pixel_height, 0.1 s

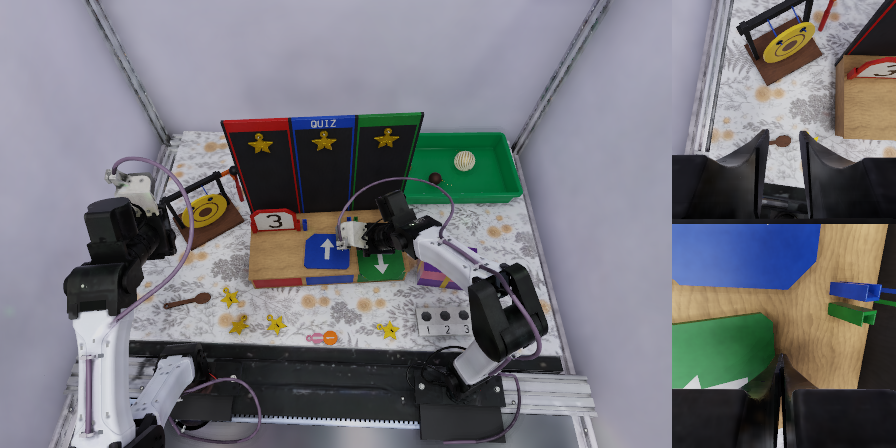R 97 907 482, -49 81 31, -6 -39 92, 0. L -345 698 388, -9 59 81, 99 1 10, 28. Camera 999, 0 86 51, 100 -1 0

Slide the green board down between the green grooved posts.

R372244088497500499500 L163234302500500500501
